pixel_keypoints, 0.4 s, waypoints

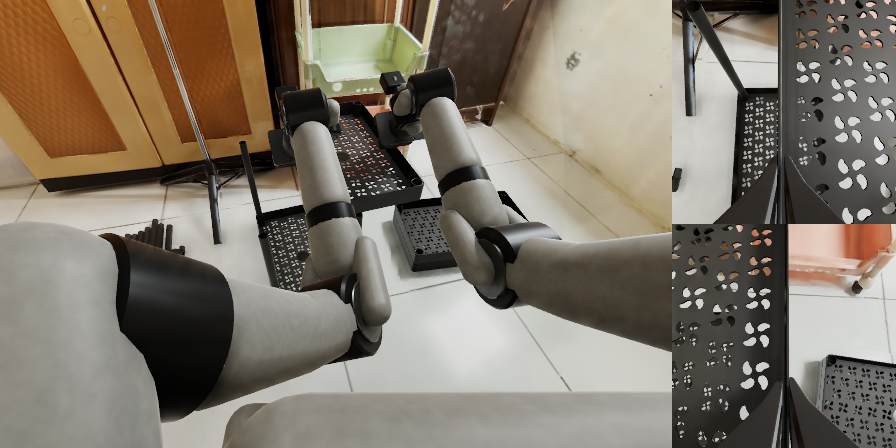R 114 -192 747, -20 4 98, 96 -21 20, 4. L -88 -145 705, -20 5 98, 96 -21 20, 4. Base. Camera 759, 0 -70 -71

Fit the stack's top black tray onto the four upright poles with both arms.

R565346497540374498548372496 L456374498456397498448399500 B500500498
